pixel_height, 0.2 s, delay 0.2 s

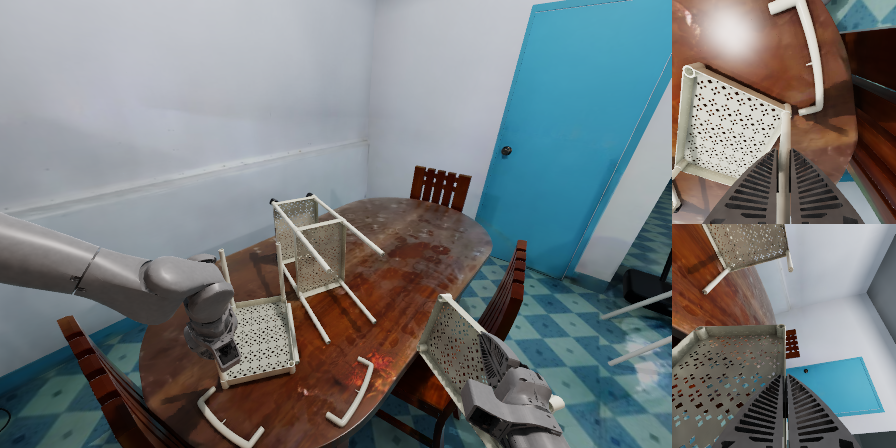R 331 481 412, 16 12 98, 22 -97 8, 2. L -292 596 463, -25 91 34, -75 4 -65, 14. Base. Camera 729, 1 45 89, 100 -1 0

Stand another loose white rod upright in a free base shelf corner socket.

R486338248500500500498 L218356130509501508486 B500500500
